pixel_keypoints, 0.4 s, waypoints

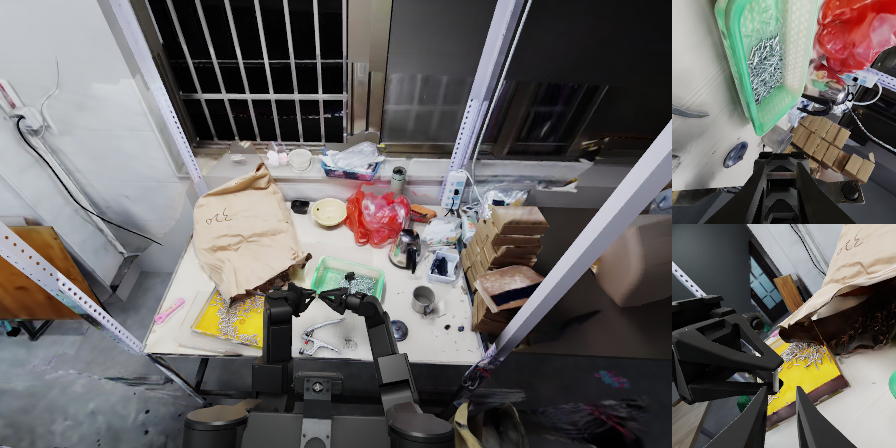R -47 250 1193, -96 -18 20, 23 -17 96, 20. L -82 245 1188, 67 -6 74, 14 -97 -20, 20. Camera 1225, -2 -67 -74

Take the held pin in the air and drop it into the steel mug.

R519617498483609494487602502 L450616500477599501476610499
